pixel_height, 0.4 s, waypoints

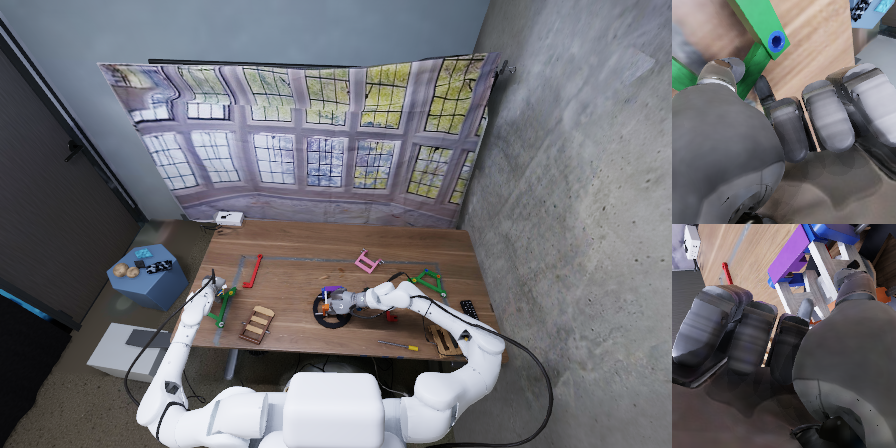R 37 1158 558, -5 70 71, 100 -1 8, 31, tips -54 -148 232, -51 -188 232, -23 -147 130, -4 -151 127, 16 -156 123. L -524 1239 605, -40 91 -12, -24 2 97, 14, tips -65 154 221, -65 176 221, -30 149 127, -9 149 125, 11 154 120. Camera 1293, 1 76 65, 100 -1 0

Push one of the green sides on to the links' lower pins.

R340300135500500500499r500500500 L221295059500501495486t500500500i500500500
